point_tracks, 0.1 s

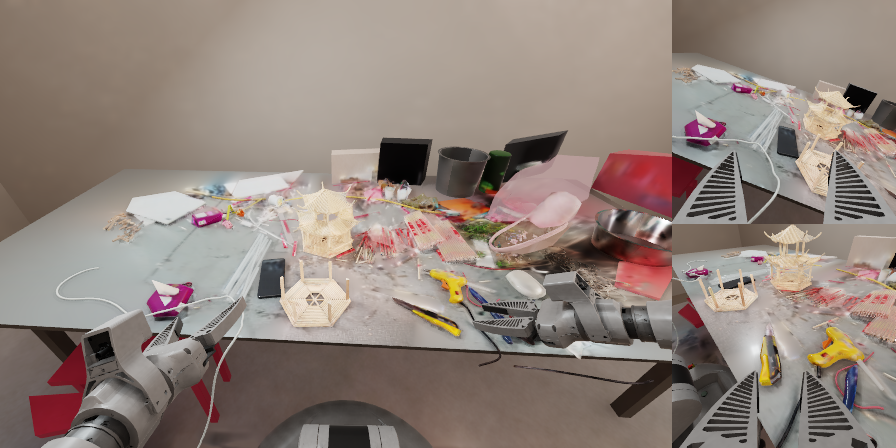R 354 220 646, -60 22 77, 67 -40 63, 57. L -237 168 509, 0 -20 98, 95 -32 -6, 119. Base. Camera 612, 0 -84 -54
0: (544.8, 318.7, 0.554)
1: (479.4, 326.4, 0.622)
2: (489.7, 306.6, 0.670)
10: (171.8, 357.0, 0.391)
11: (244.0, 302.3, 0.504)
12: (176.1, 324.3, 0.513)
base: (0.000, 0.000, 0.000)

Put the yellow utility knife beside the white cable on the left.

0: (541.3, 318.5, 0.554)
1: (476.2, 330.0, 0.612)
2: (484.2, 306.6, 0.668)
